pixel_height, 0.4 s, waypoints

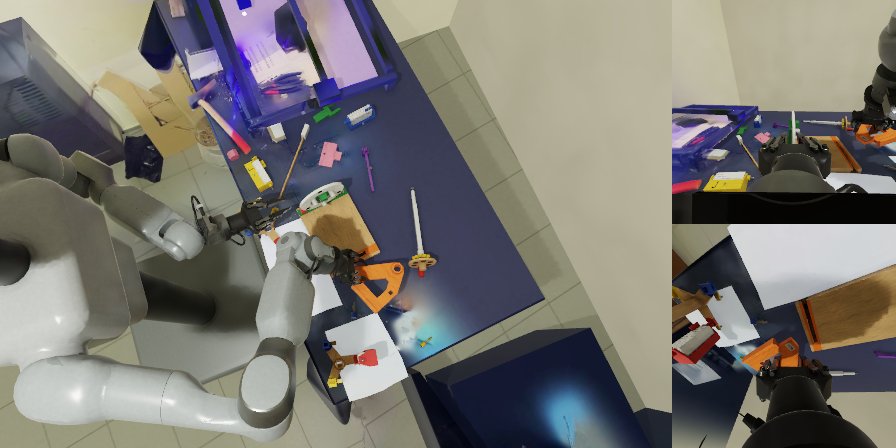R 88 1248 181, 57 82 -4, -9 12 99, 41. L -137 1180 360, 85 29 45, 47 0 -89, 27. Camera 1344, 0 97 25, 100 0 0

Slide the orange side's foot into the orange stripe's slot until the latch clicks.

R351268139490469488459 L286204164500500500499
